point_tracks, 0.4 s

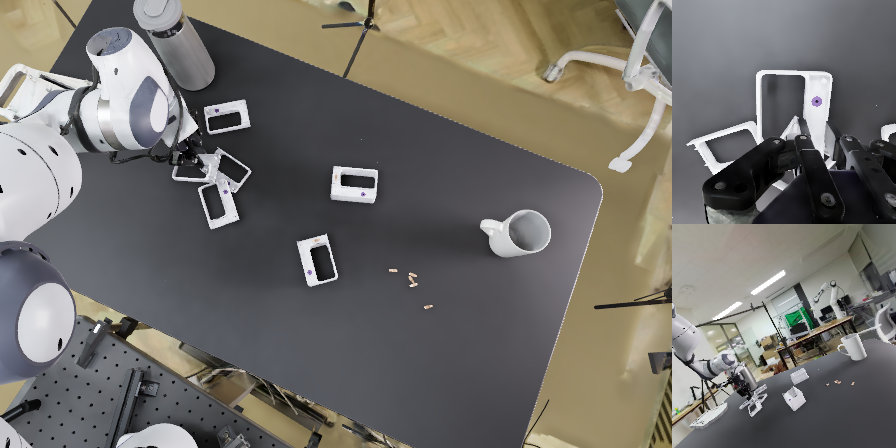R -301 -148 981, 10 37 92, 13 -93 35, 21. Camera 964, 0 -20 -98
0: (174.6, 125.0, 0.870)
1: (196.3, 164.4, 0.974)
2: (200.7, 148.2, 0.988)

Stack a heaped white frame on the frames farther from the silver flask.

0: (173.3, 122.9, 0.811)
1: (198.7, 159.2, 0.920)
2: (198.1, 150.5, 0.927)
